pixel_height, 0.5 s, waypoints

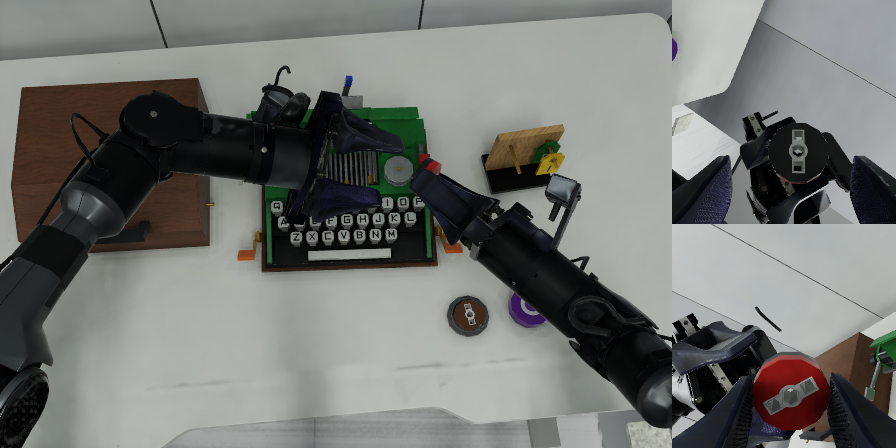R 97 660 302, -72 0 69, 33 88 34, 38. L 41 653 316, 95 32 1, 27 -83 48, 60. Camera 946, 0 93 37, 100 0 0

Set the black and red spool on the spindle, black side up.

R430185287500498502489 L379169302501501497501
